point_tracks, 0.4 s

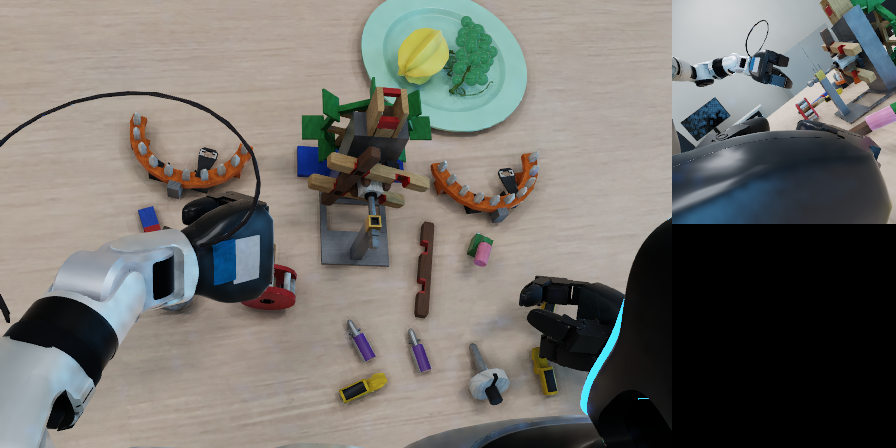R 209 92 713, -93 -25 -26, -11 -48 87, 24, tips -34 69 133, -34 99 125, -59 42 53. L -127 25 651, -45 0 89, 88 17 45, 20, tips 24 70 118, 25 97 120, 54 44 49. Camera 728, 19 -41 -89
0: (619.1, 331.1, 0.744)
1: (536.0, 320.9, 0.694)
2: (521.1, 297.0, 0.732)
3: (-0.034, 0.069, 0.133)
4: (-0.034, 0.099, 0.125)
5: (-0.059, 0.042, 0.053)
10: (248.6, 253.6, 0.544)
11: (227.4, 251.7, 0.660)
12: (188.5, 245.7, 0.642)
13: (0.024, 0.070, 0.118)
14: (0.025, 0.097, 0.120)
15: (0.054, 0.044, 0.049)

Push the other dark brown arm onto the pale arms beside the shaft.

0: (610.5, 299.3, 0.746)
1: (523.4, 320.9, 0.701)
2: (507.5, 292.6, 0.732)
3: (-0.033, 0.070, 0.132)
4: (-0.034, 0.098, 0.125)
10: (248.7, 253.8, 0.544)
11: (230.6, 252.3, 0.662)
12: (185.4, 245.3, 0.641)
14: (0.024, 0.097, 0.120)
